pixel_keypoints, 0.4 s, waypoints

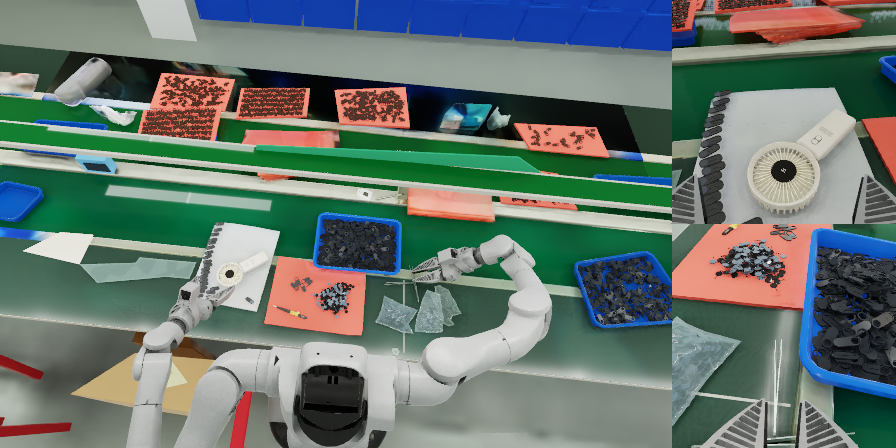R 295 190 1466, -72 34 61, -2 -88 47, 24. L -410 202 1353, 17 -36 92, 97 22 -9, 119. Camera 1424, 3 -49 -87

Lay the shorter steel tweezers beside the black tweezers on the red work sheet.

R593572520566596514565575518 L363618500401597500360582500
